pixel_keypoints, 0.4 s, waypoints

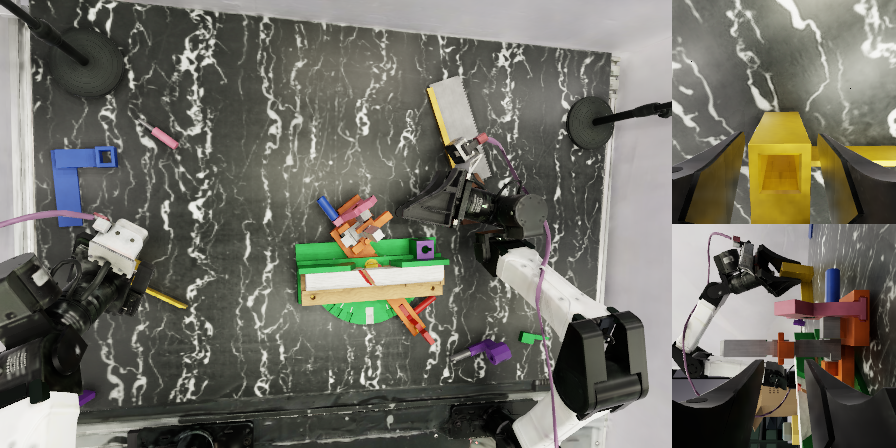R 125 -26 671, -96 -22 -18, -17 -7 98, 32. L -343 71 627, 8 -48 87, 86 48 18, 55. Camera 723, 18 6 -98

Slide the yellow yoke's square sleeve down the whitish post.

R632500499577479496566477504 L243639502303571497281557508
